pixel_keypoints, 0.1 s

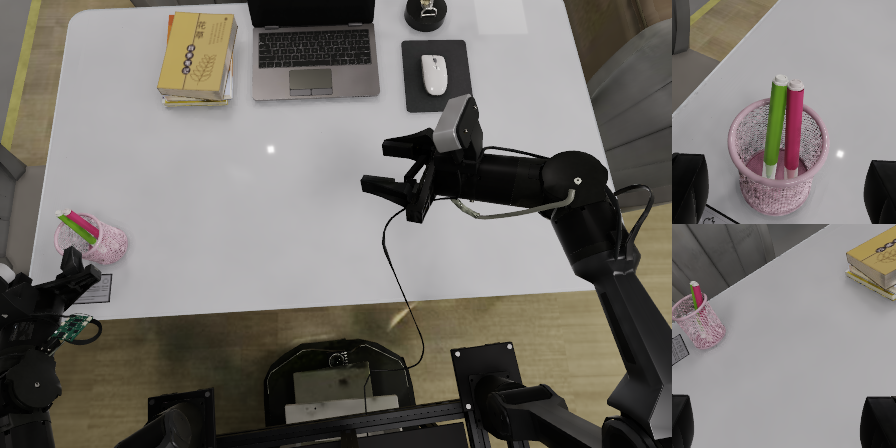R 62 -78 488, -89 -18 42, 41 -72 57, 60. L -425 67 535, -41 -55 73, 87 -48 12, 60. Camera 748, 1 -26 -97

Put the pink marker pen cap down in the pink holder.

done
